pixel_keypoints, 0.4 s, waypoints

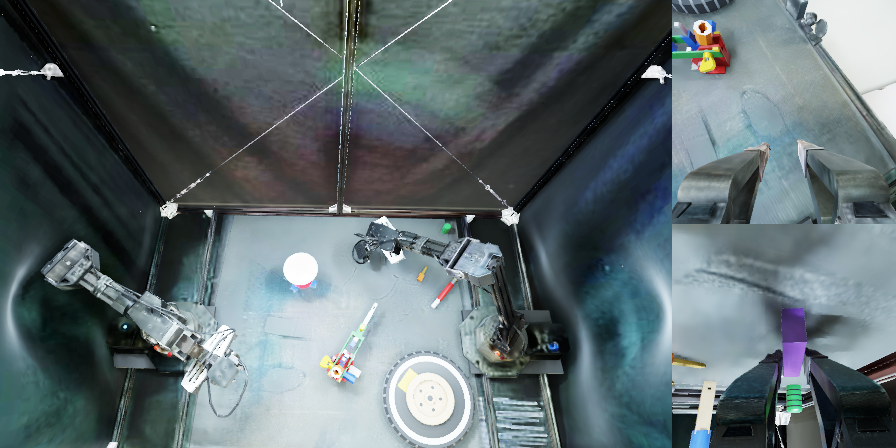R 220 69 1327, 46 24 85, -31 -86 41, 14. L -243 357 951, 45 62 64, -53 77 -37, 22. Camera 1238, 2 -44 -90

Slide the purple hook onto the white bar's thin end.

R553507462562521474560512468 L366691500393736499406708501
